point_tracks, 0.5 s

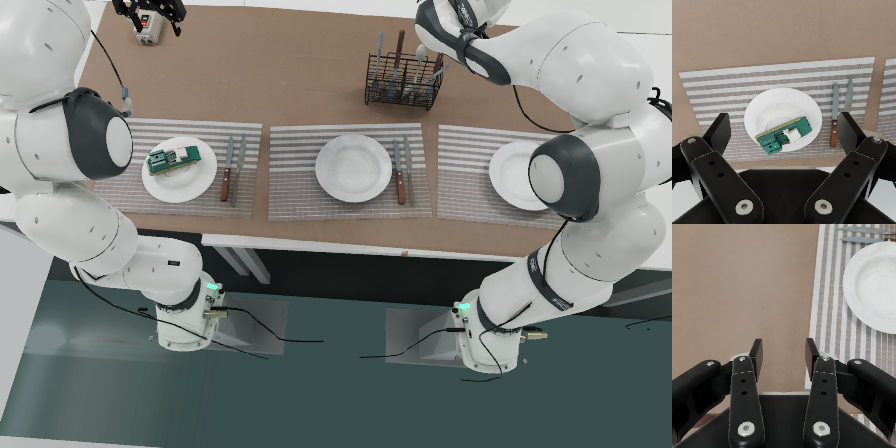R 367 -416 997, 51 28 82, 1 94 -33, 42. L -412 -447 942, -3 46 89, 99 12 -3, 88. Camera 1022, 1 -35 -94
0: (473.0, 22.7, 0.899)
1: (482.5, 46.1, 1.007)
2: (485.8, 66.3, 0.987)
10: (139.0, -18.1, 0.835)
11: (182.5, 35.3, 0.940)
12: (137.4, 30.5, 0.944)

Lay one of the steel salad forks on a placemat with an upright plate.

0: (439.0, 20.5, 0.924)
1: (452.6, 44.7, 1.031)
2: (454.8, 63.9, 1.010)
